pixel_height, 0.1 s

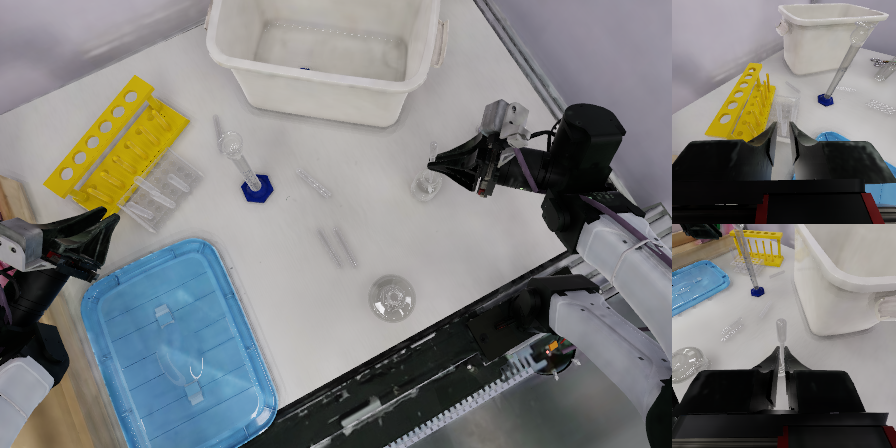R 148 623 233, -93 21 31, 32 2 95, 6. L -353 619 145, 44 10 89, 90 -2 -44, 23. Camera 741, -1 98 21, 100 1 0

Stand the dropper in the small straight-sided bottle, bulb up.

R436167108500498499494
